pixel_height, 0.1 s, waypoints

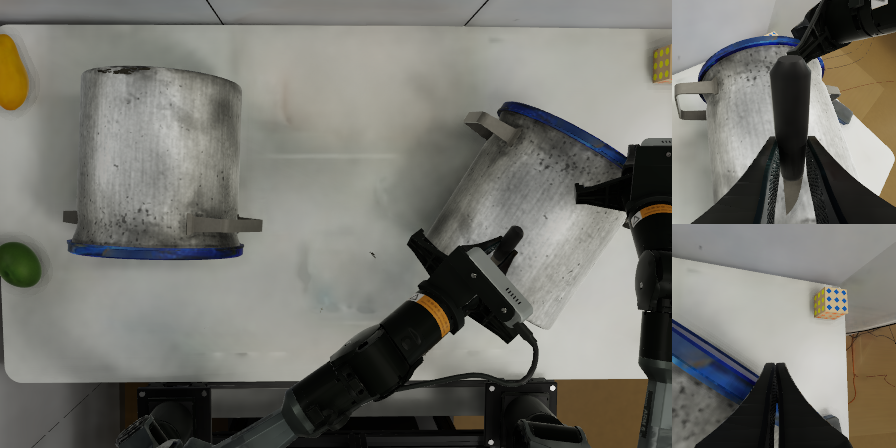R 406 837 25, 17 78 60, 96 -27 7, 0. L 212 771 -96, 72 53 45, 66 -34 -66, 17. Camera 1097, 2 100 -8, 100 -2 0

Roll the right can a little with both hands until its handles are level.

R628159255497499501500 L492268313499500501483
